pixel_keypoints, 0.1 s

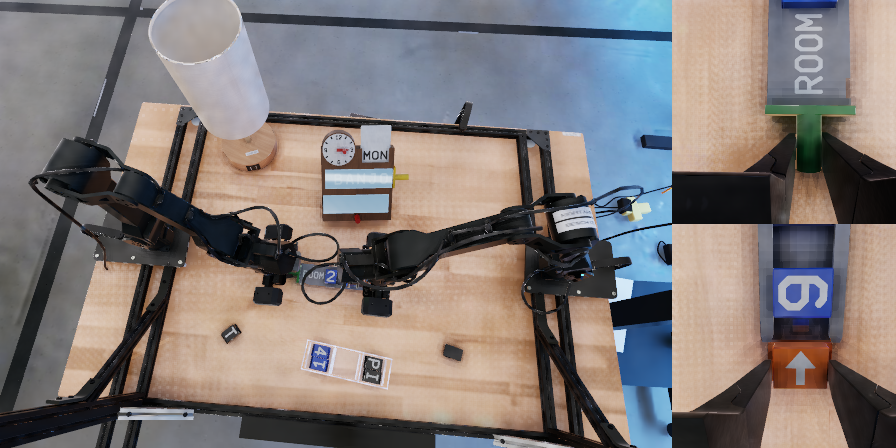R 83 129 887, -16 32 94, 10 -94 33, 31. L -111 113 904, 41 34 85, -11 94 -33, 14. Camera 905, 0 -34 -94

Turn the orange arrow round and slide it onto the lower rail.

R546566501532589507532576495 L424551500452578502455565497
